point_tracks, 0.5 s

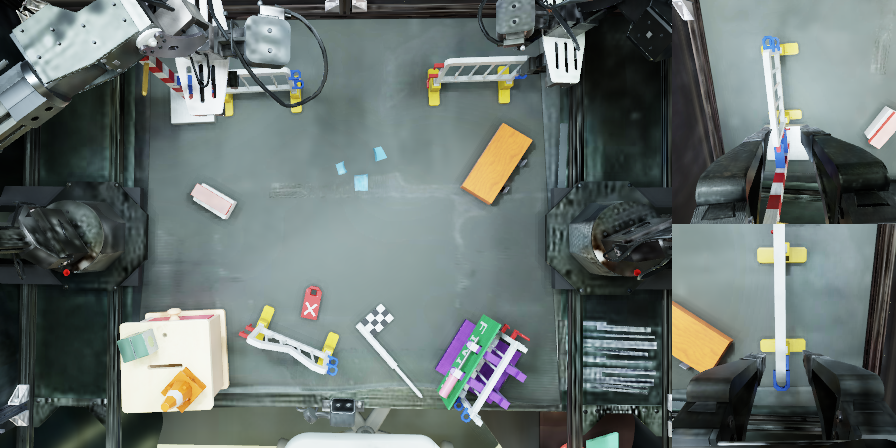R 299 -267 724, -22 3 97, -2 -100 2, 31. L -142 -217 619, 21 -14 97, 1 99 14, 21. Camera 853, -3 -2 -100
0: (576.7, 24.2, 0.607)
1: (521.6, 74.3, 0.723)
2: (520.8, 42.7, 0.724)
10: (187.4, 45.0, 0.502)
11: (233.9, 82.0, 0.621)
12: (232.6, 50.9, 0.616)

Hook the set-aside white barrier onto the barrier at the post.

0: (589.0, 15.2, 0.578)
1: (528.7, 58.1, 0.695)
2: (528.3, 45.3, 0.695)
10: (187.5, 45.3, 0.502)
11: (234.0, 82.4, 0.622)
12: (232.7, 50.8, 0.616)
